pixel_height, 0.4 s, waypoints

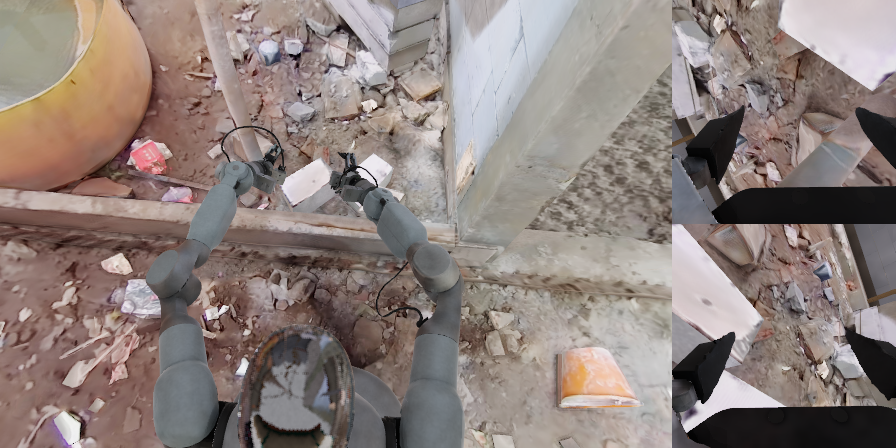R 6 1215 781, -45 45 77, 28 -75 60, 92. L -188 1225 798, 31 69 65, -38 72 -58, 92. Camera 1574, 1 91 41, 100 -1 0

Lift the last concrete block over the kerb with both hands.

R335162439501500500500 L274158434501500499501
